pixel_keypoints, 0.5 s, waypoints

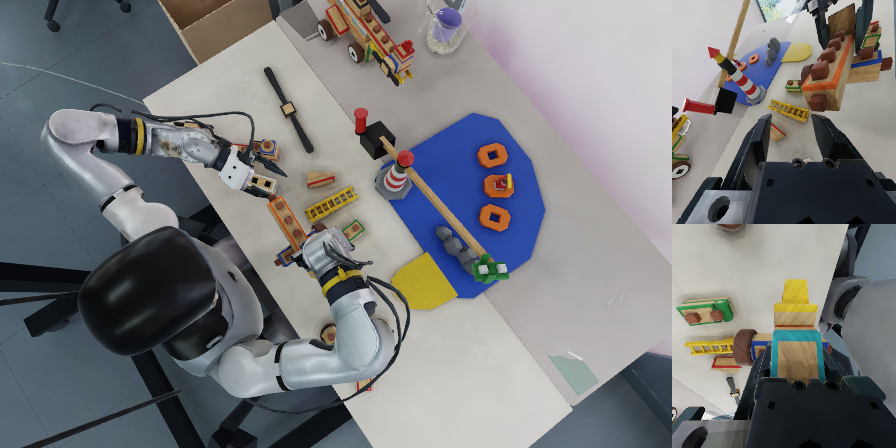R -58 62 778, -30 15 94, -79 52 -33, 31. L -120 -76 775, 82 39 41, -50 84 20, 44. Camera 900, 0 -19 -98

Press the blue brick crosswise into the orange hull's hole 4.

R487542504477546497468553511 L407377420432462447456434472
